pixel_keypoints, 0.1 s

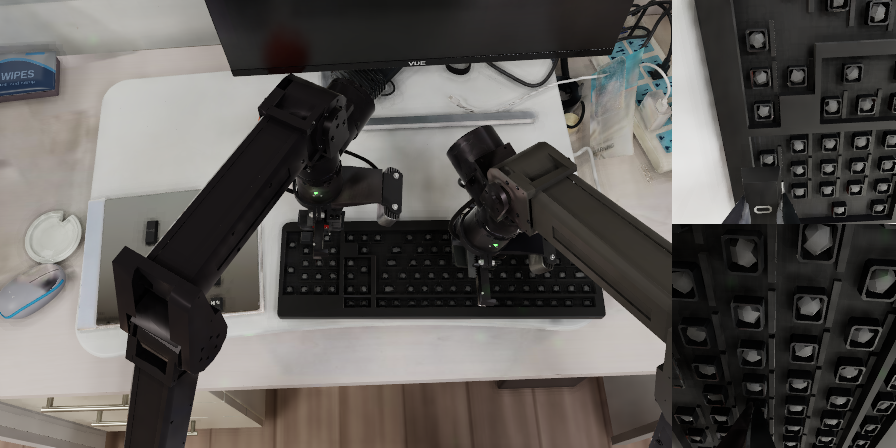R 164 47 887, -17 39 90, -2 92 -40, 0. L -16 -2 889, 6 48 88, -3 88 -47, 16. Camera 867, -8 -40 -91

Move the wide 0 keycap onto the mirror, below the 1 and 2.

R651504510617547508618568508 L457422501467503506467484497
